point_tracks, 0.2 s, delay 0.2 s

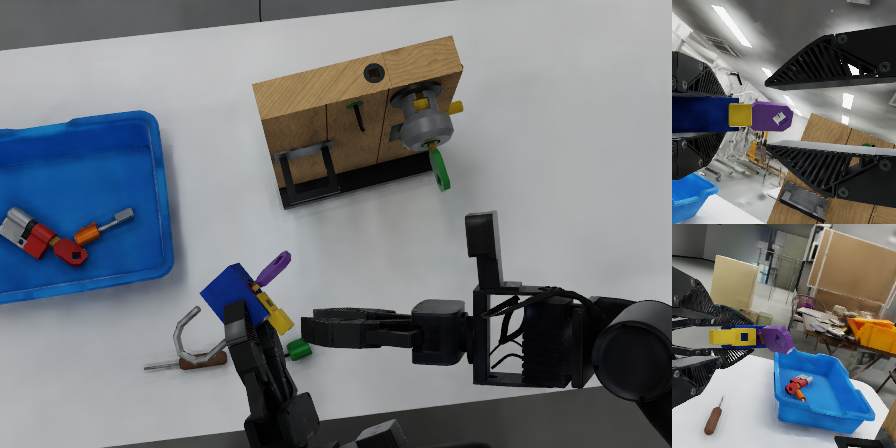R -21 112 921, -95 0 30, 30 -9 95, 35. L -104 98 946, -33 -94 2, 29 -8 95, 28. Camera 1178, 0 -22 -98
0: (424.7, 329.7, 0.885)
1: (309.1, 330.5, 0.895)
2: (325.2, 320.5, 0.947)
10: (278.7, 411.3, 0.943)
11: (251.9, 307.0, 0.968)
12: (235.1, 314.7, 0.923)

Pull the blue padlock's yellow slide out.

0: (407.1, 328.5, 0.891)
1: (292.6, 329.2, 0.901)
2: (309.2, 319.6, 0.953)
10: (279.0, 411.5, 0.943)
11: (247.4, 309.4, 0.955)
12: (240.4, 312.6, 0.936)
